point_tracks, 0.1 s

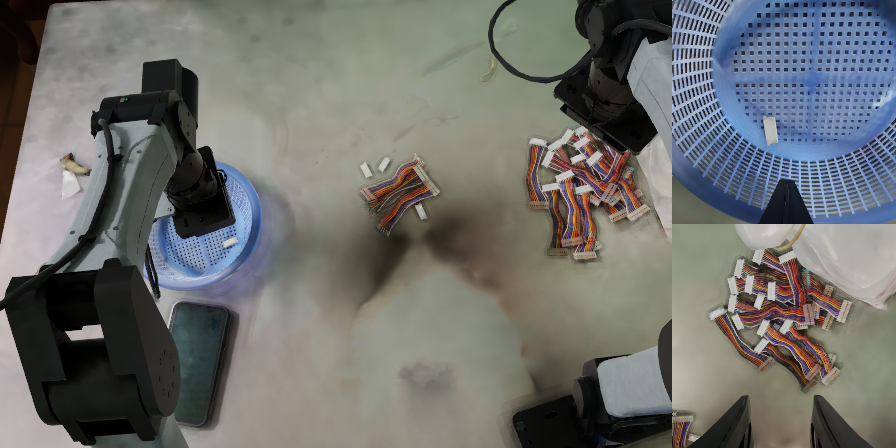R 293 -106 727, 28 19 94, 69 65 -33, 31. L -157 -10 869, 11 36 93, -31 -87 38, 0. Camera 864, -11 -35 -93
0: (620.8, 83.9, 0.614)
1: (588.7, 112.3, 0.736)
2: (627.4, 140.5, 0.719)
10: (184.3, 177.2, 0.758)
11: (212.3, 209.9, 0.873)
12: (216.1, 223.3, 0.866)

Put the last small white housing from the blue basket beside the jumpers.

0: (620.8, 83.7, 0.614)
1: (588.3, 111.9, 0.736)
2: (627.6, 140.5, 0.719)
10: (184.3, 177.4, 0.758)
11: (210.1, 202.5, 0.877)
12: (218.2, 230.9, 0.861)
